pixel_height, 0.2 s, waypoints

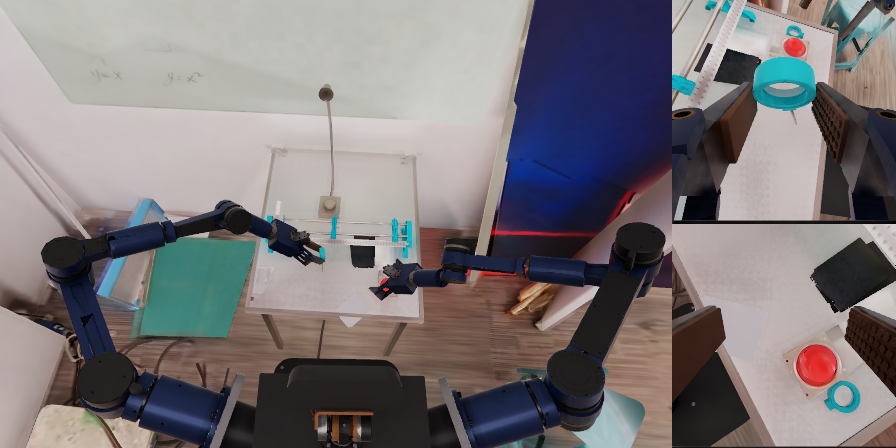R 147 1206 490, -47 82 32, 55 -1 83, 74. L -40 1127 538, 70 72 -2, 14 -17 -98, 39. Camera 1334, 1 87 50, 100 -1 0

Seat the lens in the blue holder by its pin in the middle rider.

R378279128500500500501 L322243203508505499494
